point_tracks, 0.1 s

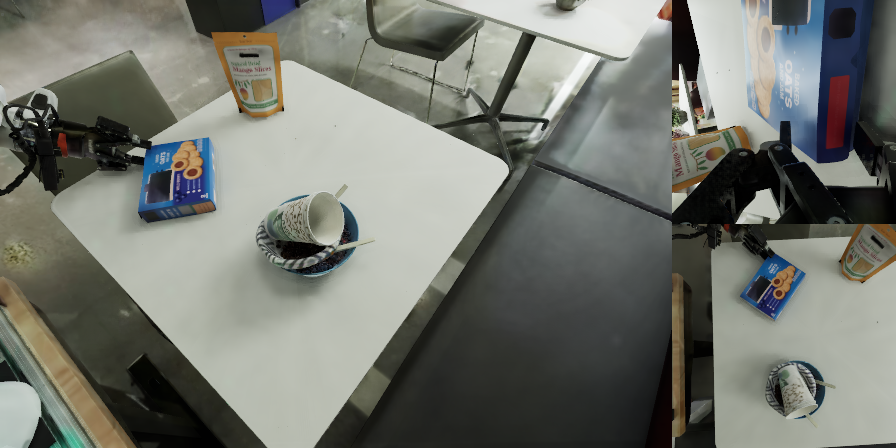R -442 -164 758, 86 11 50, -46 58 67, 51. Camera 568, -1 -56 -83
0: (81.7, 141.1, 0.698)
1: (147.3, 141.9, 0.734)
2: (145.1, 164.1, 0.782)

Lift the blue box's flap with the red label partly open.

0: (84.9, 139.9, 0.700)
1: (150.1, 141.0, 0.737)
2: (147.7, 163.0, 0.783)
